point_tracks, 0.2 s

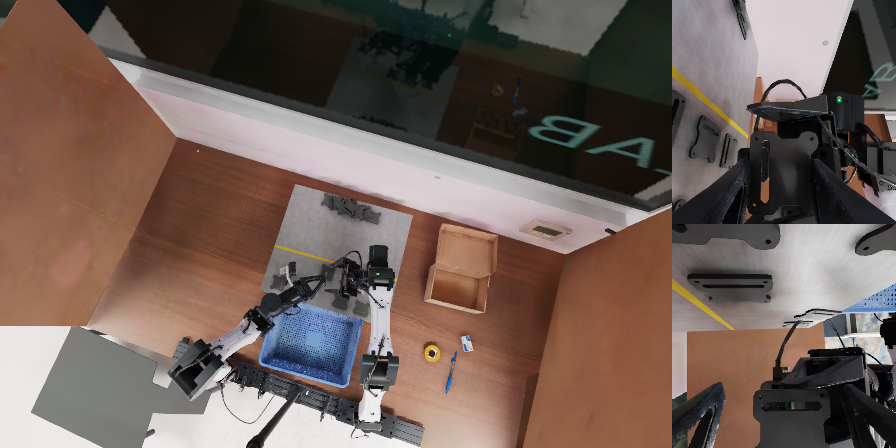R -19 175 1268, -85 6 53, -13 94 -32, 78. L -44 176 1253, 86 -47 19, 5 -30 -95, 39. Camera 1475, -1 -27 -96
0: (363.1, 278.9, 1.205)
1: (332.2, 263.7, 1.284)
2: (328.0, 293.5, 1.253)
10: (288.7, 298.5, 1.230)
11: (322.2, 277.8, 1.225)
12: (321.9, 280.8, 1.281)

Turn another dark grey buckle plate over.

0: (362.6, 280.6, 1.188)
1: (331.0, 264.4, 1.265)
2: (326.8, 294.8, 1.236)
10: (288.8, 298.5, 1.231)
11: (322.2, 278.8, 1.245)
12: (322.1, 279.8, 1.264)
